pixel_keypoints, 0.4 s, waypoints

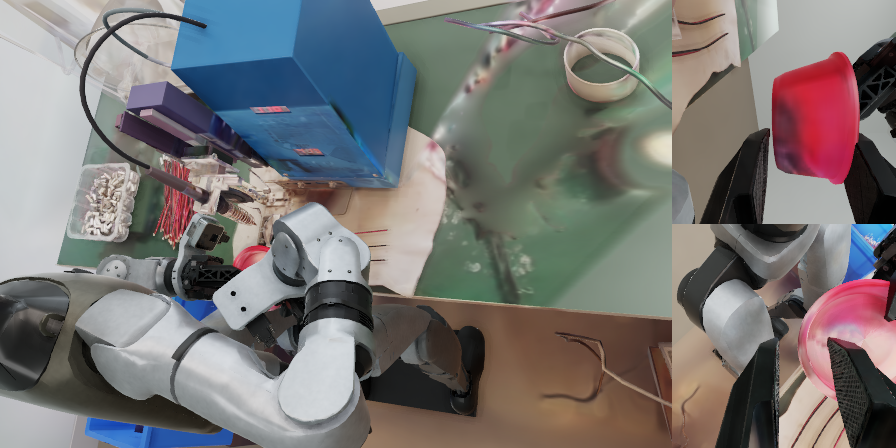R -69 96 724, -24 47 85, -58 -77 26, 24. L -115 68 792, 89 -4 -46, -45 -19 -87, 35. Camera 722, -46 -25 -85

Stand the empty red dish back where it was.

R467560524460642520438596521 L347576500405573504426579496
